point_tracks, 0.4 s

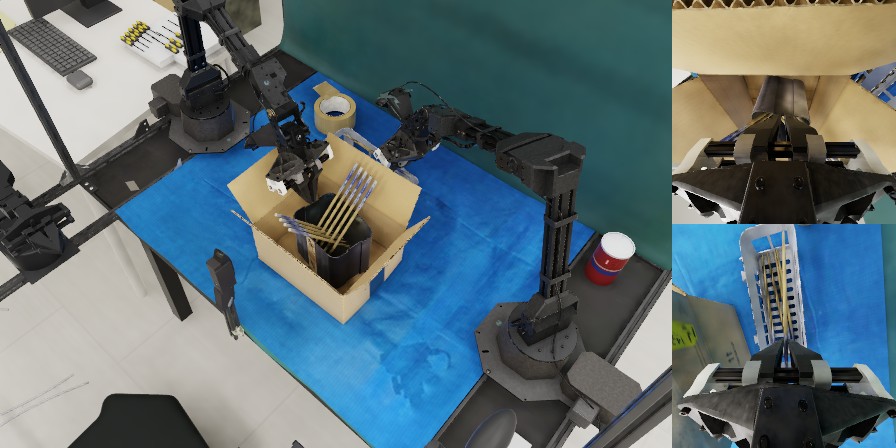R 134 -134 1331, -30 39 87, 82 -37 45, 4. L -56 -56 1222, 22 78 59, 65 -56 50, 0. Camera 1074, 0 -61 -79
0: (416.6, 138.4, 1.226)
1: (390.4, 167.1, 1.325)
2: (398.5, 163.7, 1.336)
10: (294.8, 148.8, 1.151)
11: (312.7, 194.9, 1.227)
12: (306.3, 200.1, 1.217)

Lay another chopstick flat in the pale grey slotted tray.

0: (411.9, 163.2, 1.263)
1: (386.9, 185.2, 1.367)
2: (393.4, 182.0, 1.375)
10: (295.4, 150.2, 1.154)
11: (312.4, 195.8, 1.232)
12: (306.0, 200.9, 1.222)
